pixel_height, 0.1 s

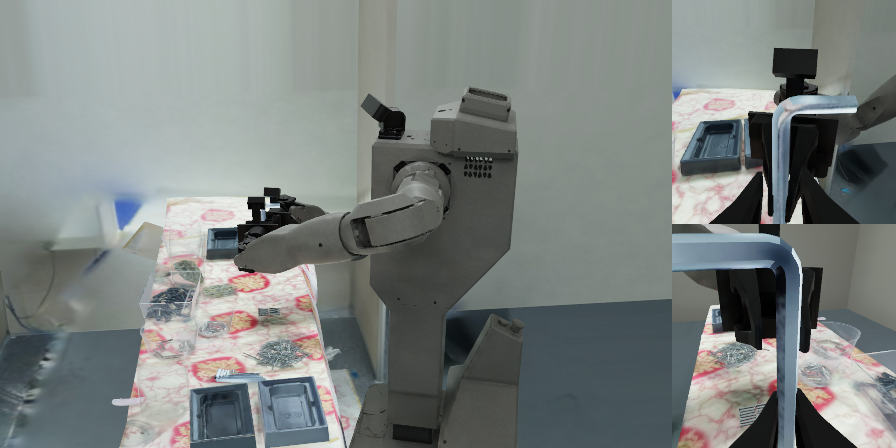R -191 706 1860, -17 0 -98, -98 0 17, 10. L -192 669 1833, 4 -1 100, 100 -2 -4, 23. Base. Head 22 56. Camera 866, 0 34 94, 100 0 0

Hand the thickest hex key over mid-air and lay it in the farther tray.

R267232162500499500493 L261228196499499500501
